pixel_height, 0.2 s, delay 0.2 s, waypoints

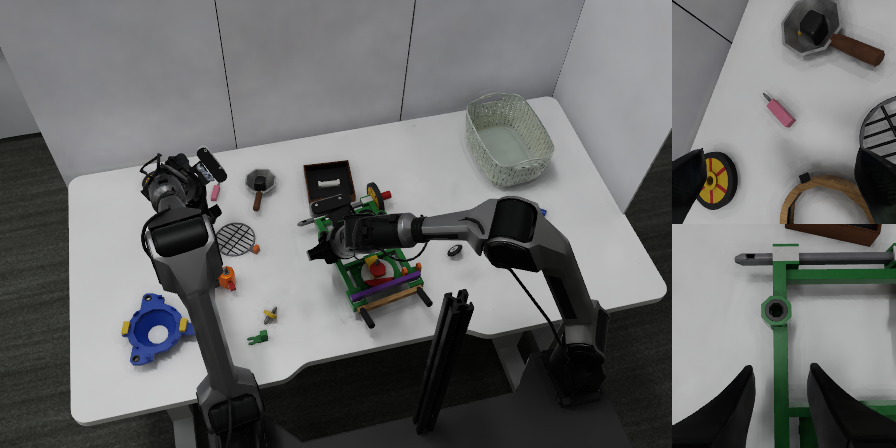R 2 1146 768, -19 87 46, 92 -1 38, 34. L -281 1135 900, 11 81 58, 56 43 -71, 99. Camera 1231, 0 81 58, 100 0 0

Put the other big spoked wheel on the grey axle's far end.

R337247085500500500501 L187186097502479481501
